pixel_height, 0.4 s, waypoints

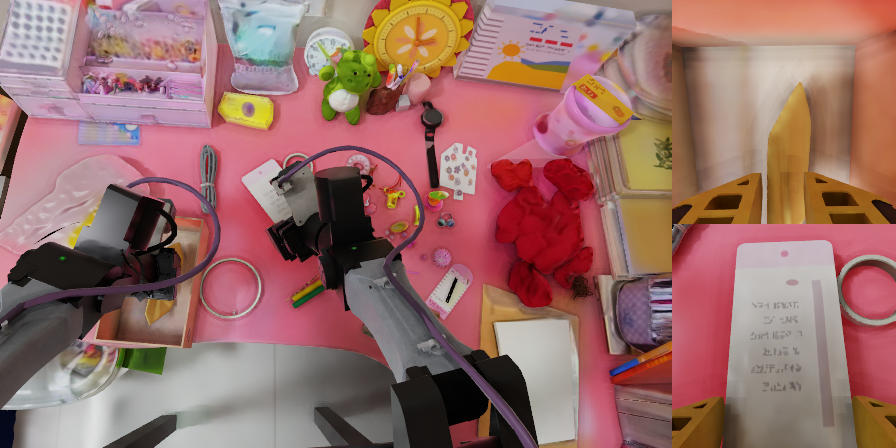R 35 718 217, -35 81 47, 81 0 59, 62. L -163 704 126, 11 97 24, 99 -9 -9, 16. Camera 755, 13 95 27, 99 -14 0

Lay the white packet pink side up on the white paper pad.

R318208136480478469496 L150249130504499501501
